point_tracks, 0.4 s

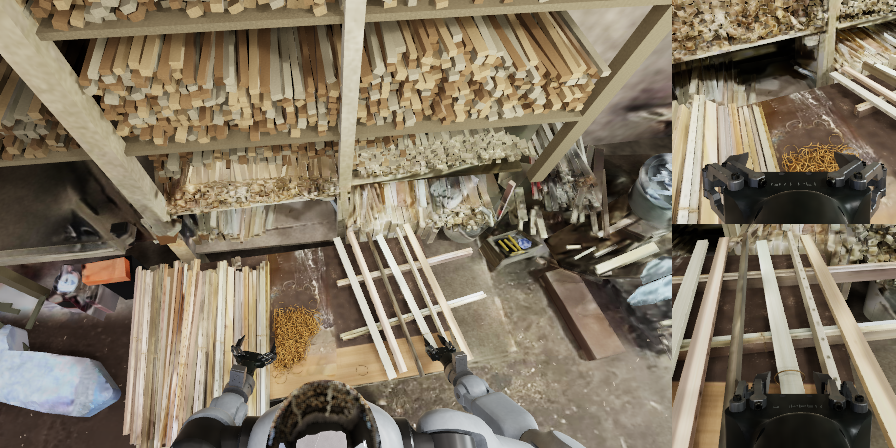R 364 432 1421, -17 -29 94, 98 -14 13, 52. L -255 382 1255, 11 -41 91, 98 18 -3, 102. Camera 1527, 1 -49 -87
0: (445.6, 357.1, 1.308)
1: (422.6, 339.1, 1.416)
2: (440.6, 335.7, 1.426)
10: (248.9, 364.4, 1.146)
11: (277.9, 341.0, 1.253)
12: (242.6, 334.3, 1.257)

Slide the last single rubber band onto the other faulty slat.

0: (443.8, 353.9, 1.286)
1: (420.1, 336.5, 1.394)
2: (437.5, 337.7, 1.409)
